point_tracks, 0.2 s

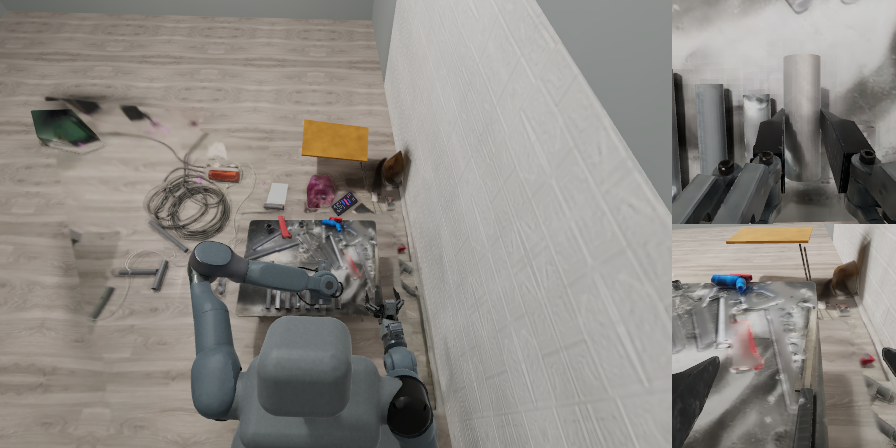R 165 245 1352, -12 -65 75, 99 -9 8, 101. L -41 249 1425, -1 19 98, 100 1 1, 22. Camera 1403, 1 -51 -86
0: (387.1, 316.0, 1.261)
1: (363.9, 291.0, 1.347)
2: (395.7, 287.5, 1.356)
10: (325.0, 286.3, 1.307)
11: (331.0, 286.9, 1.425)
12: (320.3, 286.8, 1.425)

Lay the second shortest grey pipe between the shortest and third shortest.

10: (327.0, 296.1, 1.303)
11: (331.4, 296.2, 1.421)
12: (323.4, 296.3, 1.420)
